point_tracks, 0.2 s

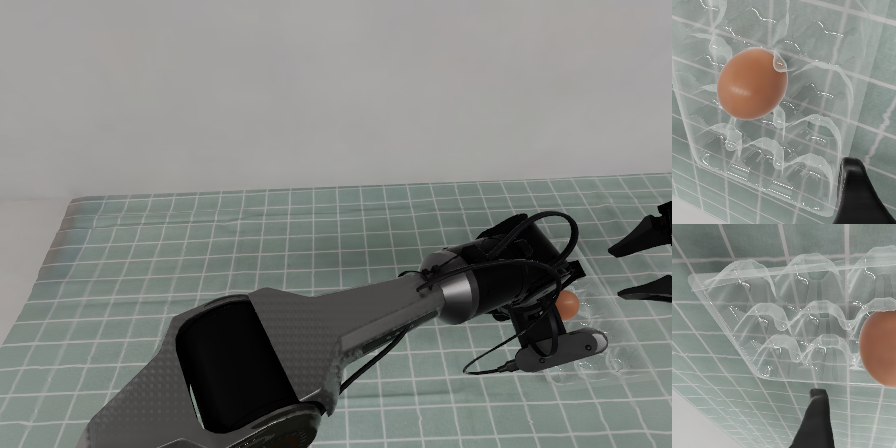R 390 65 564, -52 39 76, -14 84 -53, 61. L 242 101 560, 36 30 88, -90 36 24, 23. Camera 581, -4 -67 -74
0: (736.0, 240.2, 0.473)
1: (618.8, 246.4, 0.585)
2: (632.1, 300.4, 0.543)
10: (519.2, 283.4, 0.454)
11: (500.5, 304.4, 0.565)
12: (532.9, 294.2, 0.555)

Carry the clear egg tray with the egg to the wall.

0: (739.3, 239.4, 0.472)
1: (621.1, 245.9, 0.585)
2: (635.1, 299.9, 0.542)
10: (521.0, 286.3, 0.454)
11: (501.1, 306.5, 0.565)
12: (534.1, 296.5, 0.555)
